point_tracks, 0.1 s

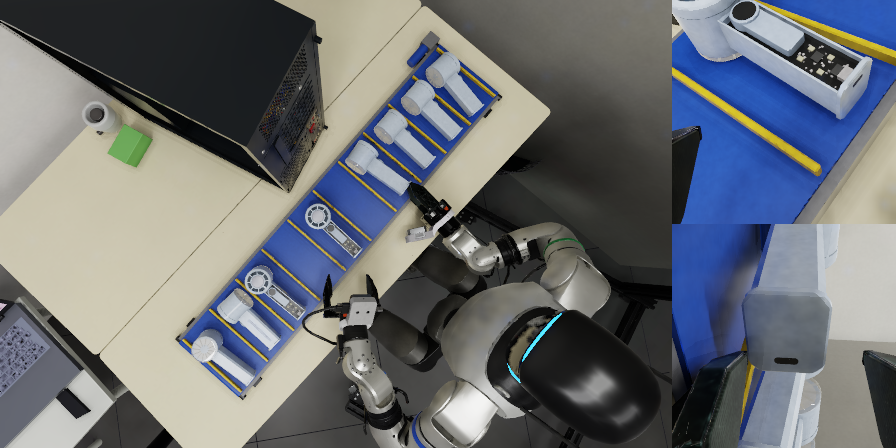R 173 -80 816, -67 -74 11, -6 -9 -99, 44. L 27 119 771, -10 -85 52, 97 3 23, 82. Camera 867, 0 -6 -100
0: (449.3, 227.7, 0.803)
1: (410.2, 191.2, 0.848)
2: (414.3, 185.8, 0.785)
10: (355.8, 336.1, 0.708)
11: (371.3, 279.5, 0.782)
12: (325.6, 279.5, 0.759)

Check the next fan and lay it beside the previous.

0: (457.1, 229.3, 0.798)
1: (415.0, 195.4, 0.852)
2: (420.9, 187.7, 0.776)
10: (375.7, 324.0, 0.722)
11: (367.3, 264.2, 0.786)
12: (327.5, 280.3, 0.739)
